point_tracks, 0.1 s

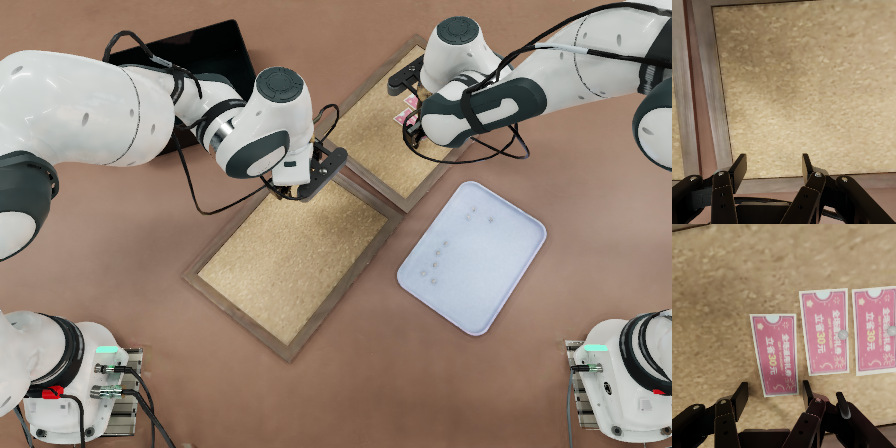R 207 -202 1161, 1 34 94, 78 -59 20, 65. L -81 -87 1067, 1 34 94, -66 71 -25, 65. Camera 1038, -1 -34 -94
0: (434.3, 108.0, 1.048)
1: (411.5, 147.0, 1.152)
2: (438.9, 126.5, 1.169)
10: (293.1, 156.8, 0.954)
11: (284.3, 197.1, 1.056)
12: (311.5, 169.7, 1.077)

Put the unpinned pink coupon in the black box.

0: (434.6, 107.9, 1.050)
1: (412.0, 147.1, 1.154)
2: (439.0, 126.3, 1.172)
10: (293.1, 156.8, 0.954)
11: (284.3, 197.2, 1.056)
12: (311.5, 169.6, 1.078)
